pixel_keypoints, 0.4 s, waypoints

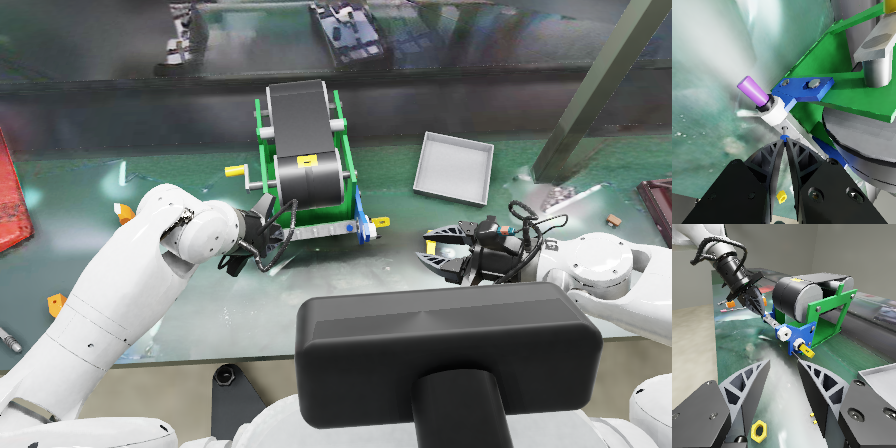R 159 43 788, -81 -13 58, 44 -77 45, 35. L -106 26 857, 37 10 92, 45 -89 -8, 11. Camera 872, 0 -50 -87

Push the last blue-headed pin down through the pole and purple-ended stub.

R665556500587559499600517501 L408512509445513508441528507
